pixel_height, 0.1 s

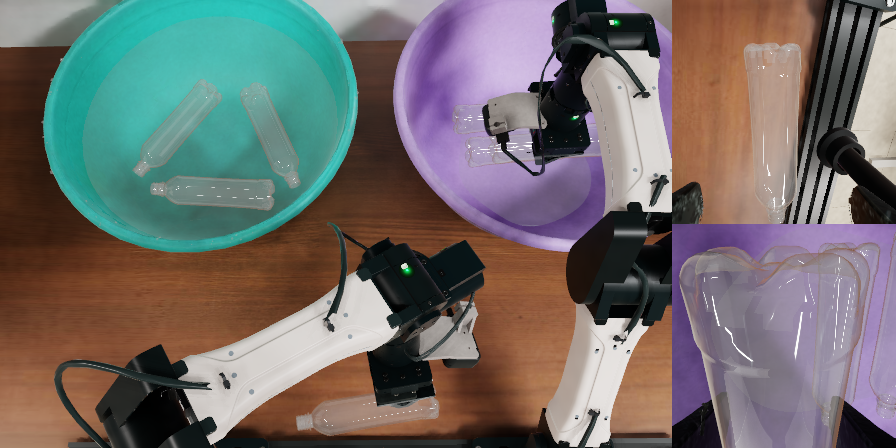R 290 742 424, 0 100 4, -5 -4 100, 49. L 67 749 90, 10 95 -28, 14 -29 -95, 69. Camera 900, -2 93 37, 100 2 0

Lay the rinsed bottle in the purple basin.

R540147149496497499458 L392381133500499507501
